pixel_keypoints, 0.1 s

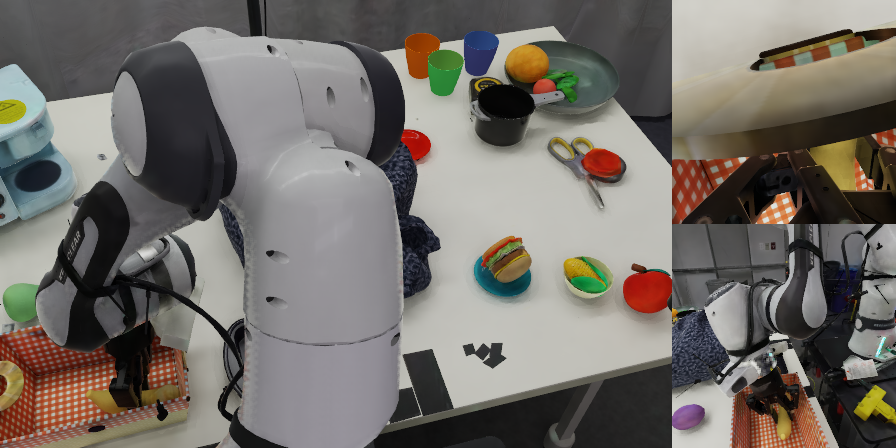R -291 259 1025, -1 86 52, 1 52 -86, 39. Camera 965, 0 -66 -75

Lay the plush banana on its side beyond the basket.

R293671499306755485303770517
